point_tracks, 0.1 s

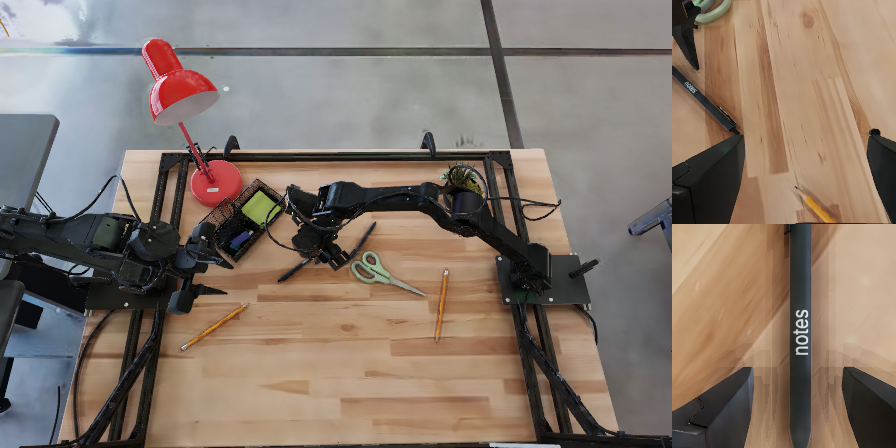R -57 79 1073, -29 60 75, -62 -71 33, 37. L -233 115 883, 74 38 55, -15 90 -42, 51. Camera 1026, 1 -42 -91
0: (326.9, 227.0, 0.984)
1: (320.6, 263.2, 1.064)
2: (307.0, 246.6, 1.083)
10: (169.8, 259.3, 0.816)
11: (220.0, 295.1, 0.868)
12: (229.0, 262.9, 0.898)

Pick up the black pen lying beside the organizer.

0: (326.9, 227.5, 0.988)
1: (320.5, 263.4, 1.068)
2: (307.3, 247.2, 1.087)
10: (169.8, 259.4, 0.817)
11: (220.1, 295.0, 0.868)
12: (228.9, 263.0, 0.898)
